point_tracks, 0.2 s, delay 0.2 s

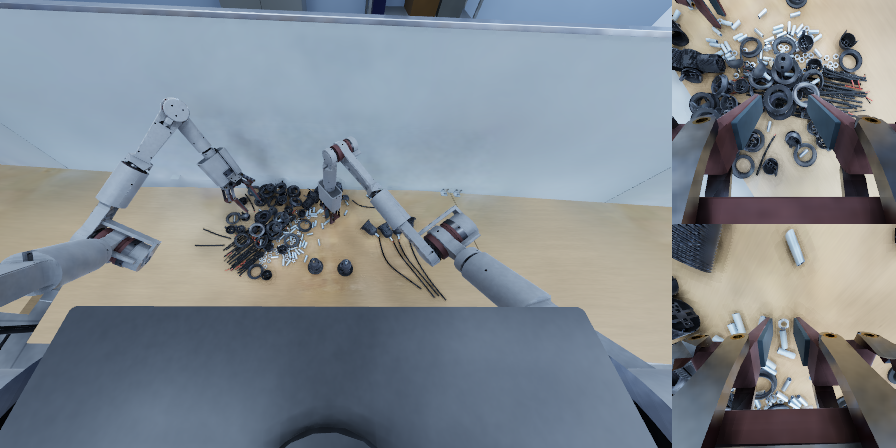R -24 -23 846, -2 49 87, 61 70 -38, 24. L -292 -71 737, 34 65 68, -54 72 -43, 51. Base. Head 0 60. Camera 744, 1 -49 -87
0: (329.8, 200.2, 0.741)
1: (326.5, 214.3, 0.854)
2: (333.2, 221.9, 0.838)
10: (227.3, 175.1, 0.656)
11: (243.5, 210.4, 0.722)
12: (258.2, 196.4, 0.752)
base: (0.000, 0.000, 0.000)
head: (0.000, 1.047)

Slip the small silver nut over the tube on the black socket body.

0: (329.8, 199.7, 0.739)
1: (326.9, 214.1, 0.851)
2: (333.6, 221.7, 0.834)
10: (227.3, 175.0, 0.656)
11: (243.4, 210.5, 0.722)
12: (258.3, 196.3, 0.753)
base: (0.000, 0.000, -0.001)
head: (0.000, 1.046)
